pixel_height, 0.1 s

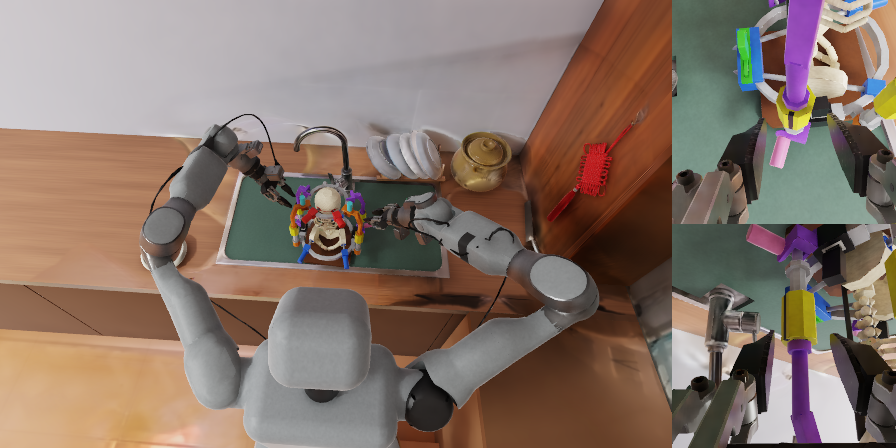R 112 1050 719, -51 70 50, -70 0 -72, 40. L -146 1049 781, 60 79 -13, -19 -2 -98, 39. Camera 1227, 0 84 55, 100 0 0

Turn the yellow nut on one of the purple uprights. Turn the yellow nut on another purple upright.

R368216170500500500501 L293202171500500500501
